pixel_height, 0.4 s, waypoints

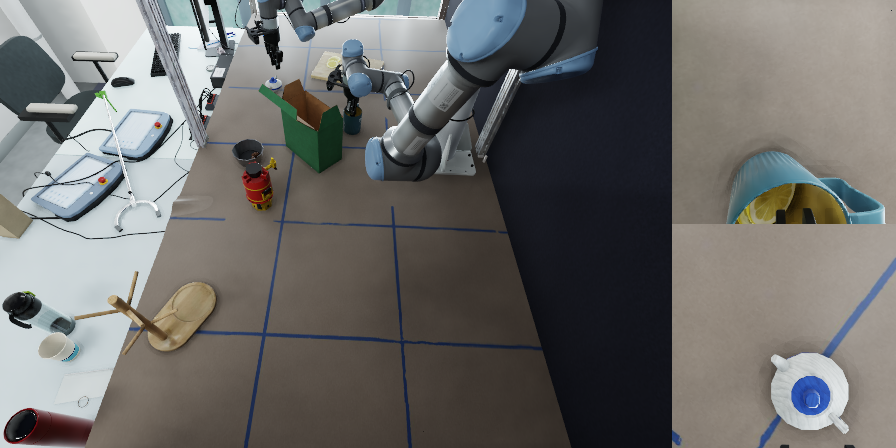R -273 890 1533, 0 100 0, -55 0 84, 40. L 82 925 1228, 6 98 16, 35 -17 92, 15. Camera 1008, 1 82 57, 100 -1 0

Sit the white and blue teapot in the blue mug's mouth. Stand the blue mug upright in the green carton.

R276065118500500500501 L352103136499520504517
